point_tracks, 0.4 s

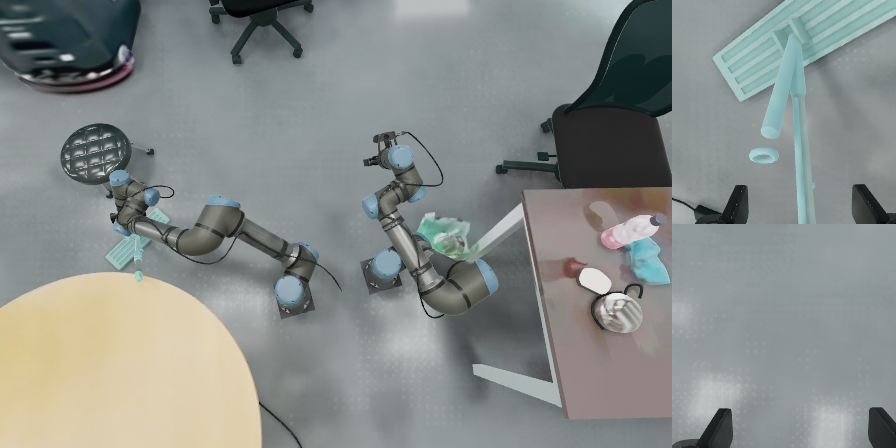R 175 -261 1513, -11 -16 98, 97 -23 7, 87. L -944 14 1743, -23 64 73, 88 -18 43, 70. Camera 1960, 0 -32 -95
0: (386.9, 158.8, 1.395)
1: (366.7, 161.8, 1.509)
2: (392.4, 156.0, 1.517)
10: (127.1, 209.6, 1.656)
11: (142.4, 225.3, 1.763)
12: (120.7, 228.8, 1.724)

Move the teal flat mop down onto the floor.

10: (128.6, 213.4, 1.673)
11: (142.9, 231.1, 1.770)
12: (123.6, 234.4, 1.735)
